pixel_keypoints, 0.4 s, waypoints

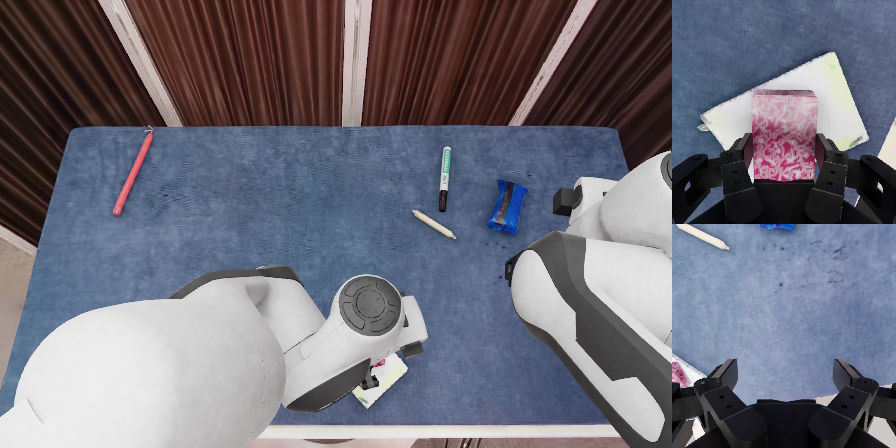R 307 95 705, -1 41 91, 98 18 -7, 85. L 35 218 822, -1 40 92, 26 89 -38, 53. Camera 884, 1 -40 -91

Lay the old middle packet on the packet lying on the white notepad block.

R748556500 L525671515523704523518676504
